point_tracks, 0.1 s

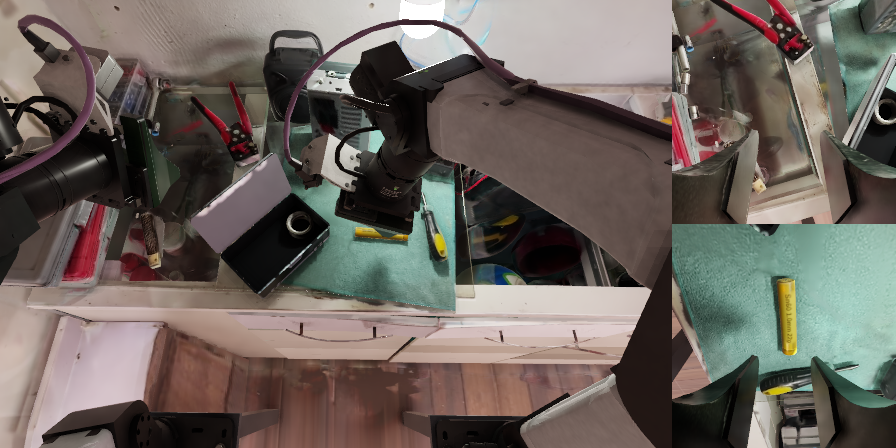R 73 -10 543, -25 37 89, 16 -89 42, 43. L -233 -74 470, 26 -48 84, 96 24 -17, 51. Camera 567, -2 -43 -90
0: (423.6, 177.2, 0.436)
1: (383.7, 236.6, 0.530)
2: (388.2, 198.6, 0.556)
10: (70.2, 207.9, 0.370)
11: (176.9, 171.9, 0.464)
12: (127.8, 160.0, 0.476)

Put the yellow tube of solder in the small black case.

0: (414.0, 176.4, 0.446)
1: (375.7, 235.7, 0.538)
2: (378.0, 198.5, 0.565)
10: (43.1, 199.1, 0.372)
11: (147.2, 145.5, 0.453)
12: (96.8, 134.3, 0.462)
